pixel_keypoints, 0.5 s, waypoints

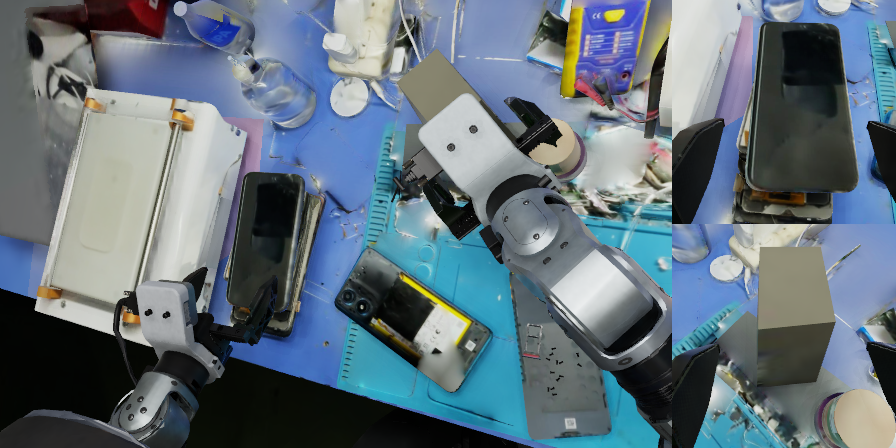R 119 -74 621, -17 -55 82, 76 -60 -24, 82. L -104 59 739, 36 -71 60, 89 8 -44, 82. Camera 718, -42 -15 -90

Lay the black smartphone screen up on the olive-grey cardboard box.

R687484500588428500682319500 L351735498448596496367578496
